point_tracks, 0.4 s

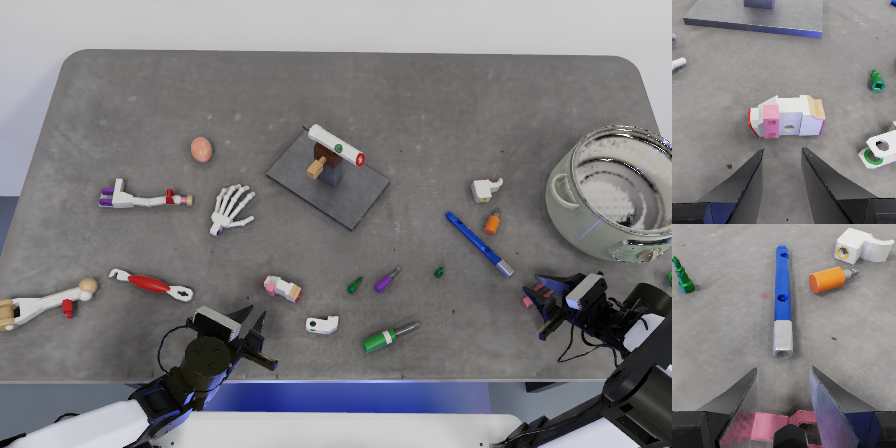R 366 113 937, -57 -38 73, 77 -57 30, 30. L -139 156 874, 39 -47 79, 89 40 -20, 23. Camera 928, 2 -43 -90
0: (594.8, 318.5, 0.850)
1: (524.9, 293.2, 0.930)
2: (542.6, 276.7, 0.945)
10: (215.3, 362.4, 0.779)
11: (266.2, 320.0, 0.870)
12: (244.7, 309.1, 0.878)

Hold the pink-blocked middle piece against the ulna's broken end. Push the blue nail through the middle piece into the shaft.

0: (594.7, 318.4, 0.850)
1: (525.0, 293.0, 0.930)
2: (542.4, 276.8, 0.945)
10: (214.0, 361.5, 0.778)
11: (263.4, 317.2, 0.869)
12: (241.9, 307.1, 0.877)
